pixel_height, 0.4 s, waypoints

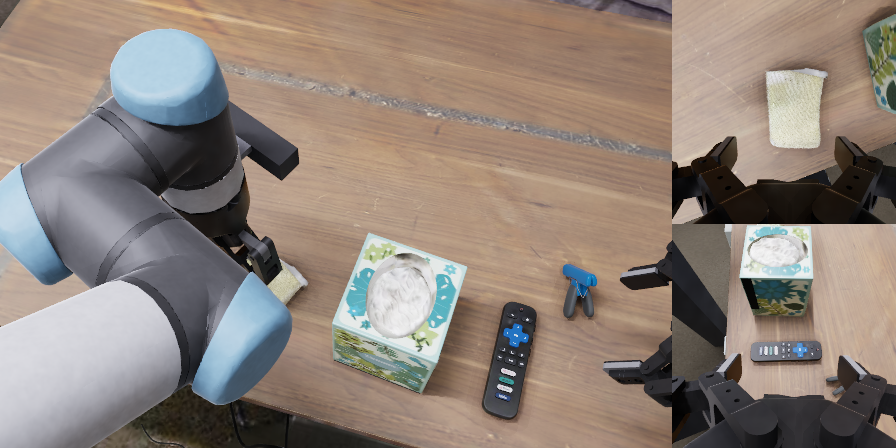R 260 567 202, -54 82 21, 36 0 93, 85. L -121 639 308, 0 100 -1, 77 0 -64, 85. Camera 759, 0 88 48, 100 0 0

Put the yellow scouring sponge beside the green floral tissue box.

R624324193500501500501 L209231165500500500501
